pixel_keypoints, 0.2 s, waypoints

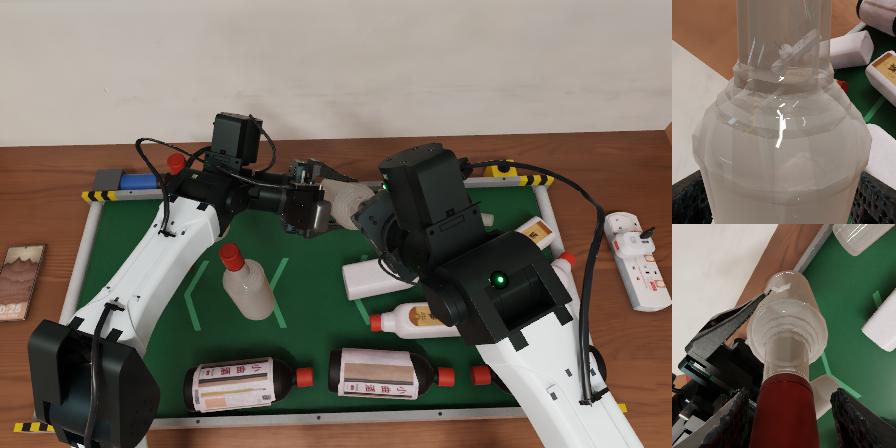R 51 -8 570, -28 -21 94, 58 74 34, 44. L 15 -32 675, 95 12 29, -18 97 18, 67. Camera 843, -2 -48 -88

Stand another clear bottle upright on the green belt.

R589533466528463468558523474 L430451505505487504510443515
